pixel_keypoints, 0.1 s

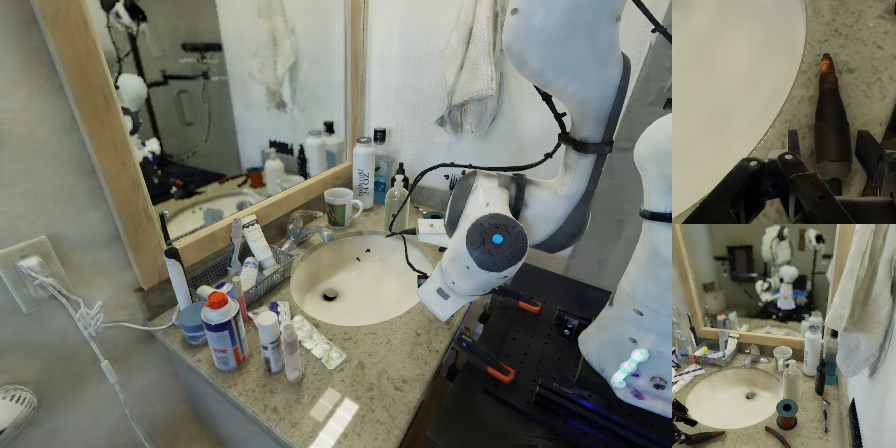R 239 148 715, 13 37 92, 99 3 -15, 46. Camera 524, -2 -88 -48

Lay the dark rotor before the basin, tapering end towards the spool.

R620538436589562447626565446
